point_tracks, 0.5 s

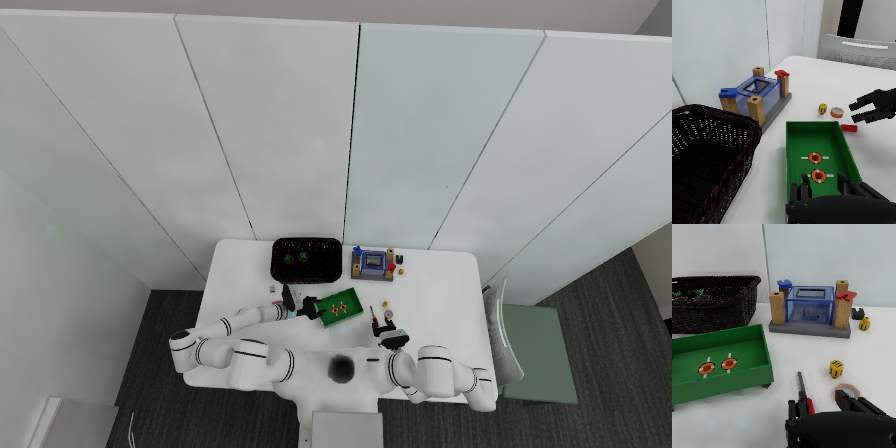R 180 391 1409, -19 -40 90, 98 -13 15, 35. L -60 322 1375, 71 6 70, 38 80 -46, 32. Camera 1462, 1 -50 -86
0: (390.6, 342.7, 1.301)
1: (374.3, 322.7, 1.405)
2: (387.4, 320.4, 1.413)
10: (296.3, 309.8, 1.291)
11: (323.0, 312.5, 1.363)
12: (318.3, 300.4, 1.386)

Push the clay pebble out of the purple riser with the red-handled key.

0: (389.6, 349.7, 1.302)
1: (373.1, 328.1, 1.402)
2: (386.0, 325.2, 1.409)
10: (296.3, 309.8, 1.291)
11: (323.0, 312.4, 1.363)
12: (318.3, 300.5, 1.386)
